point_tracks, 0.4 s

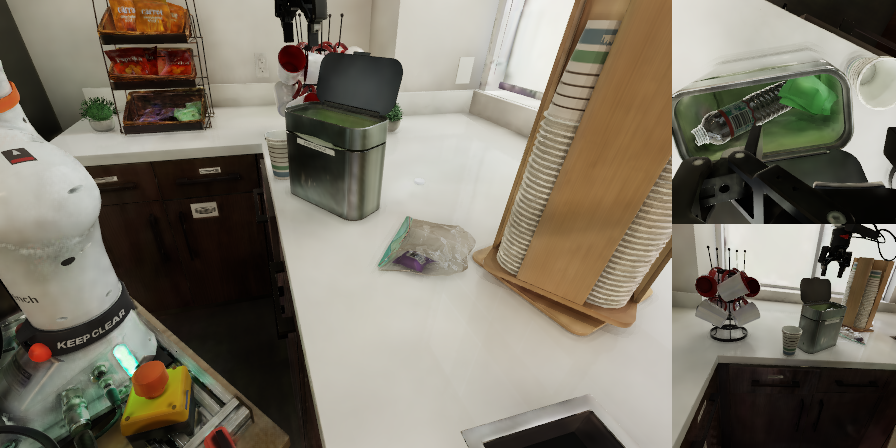R -73 -370 678, -1 83 55, -61 -44 65, 89. Camera 406, 2 -84 -54
0: (297.7, -27.6, 0.612)
1: (315.9, 47.6, 0.643)
2: (287.3, 43.2, 0.714)

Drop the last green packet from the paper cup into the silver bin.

0: (297.1, -27.4, 0.615)
1: (314.7, 47.2, 0.643)
2: (286.8, 43.5, 0.716)
